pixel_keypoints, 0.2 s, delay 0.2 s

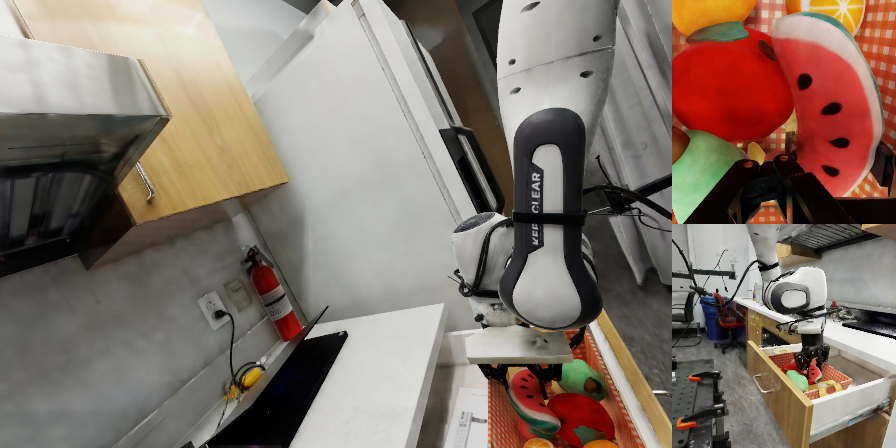R 354 311 511, 37 91 16, -83 25 49, 48. Camera 378, -44 -90 -8

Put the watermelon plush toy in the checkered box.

R670666501696748521678746483
